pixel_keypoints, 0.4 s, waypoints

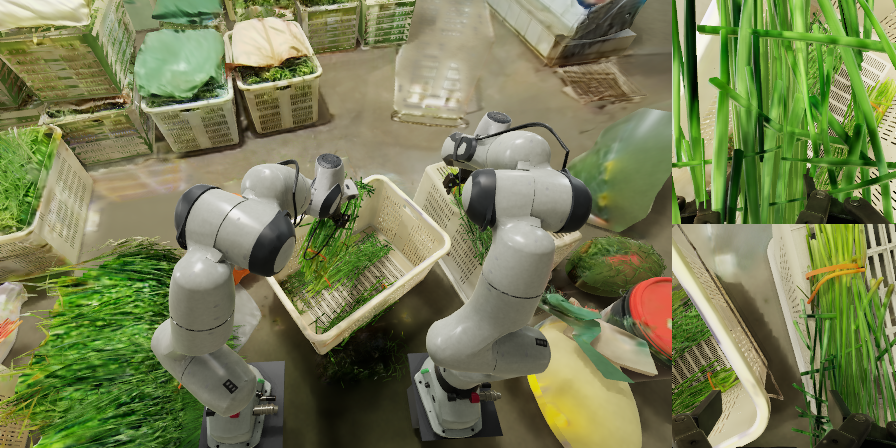R 459 -119 1298, -1 53 85, 99 -11 8, 88. L -20 7 1261, 1 52 85, 92 34 -21, 54. Camera 1144, 0 -56 -83

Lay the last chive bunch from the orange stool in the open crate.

R649415506624452502650444505 L530492485533523487525514485
